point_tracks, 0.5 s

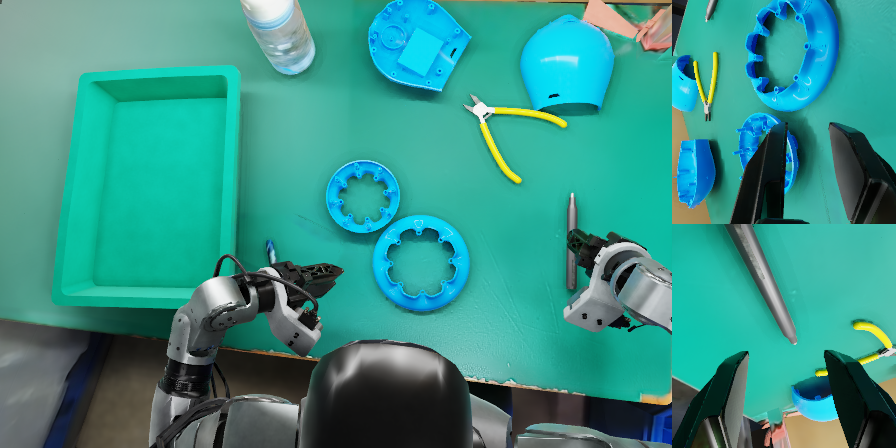R 339 24 738, 5 -28 96, -92 -40 -6, 45. L -6 76 770, 79 -11 60, -41 63 65, 25. Camera 851, -13 -12 -98
0: (631.5, 274.9, 0.623)
1: (611.8, 251.9, 0.740)
2: (568.5, 232.5, 0.736)
10: (256.3, 294.2, 0.698)
11: (325.6, 287.5, 0.785)
12: (338.7, 269.2, 0.756)

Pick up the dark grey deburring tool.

0: (624.8, 275.9, 0.627)
1: (612.7, 247.0, 0.740)
2: (565.5, 235.4, 0.742)
10: (270.5, 290.4, 0.697)
11: (333.3, 286.4, 0.790)
12: (350.2, 271.6, 0.761)
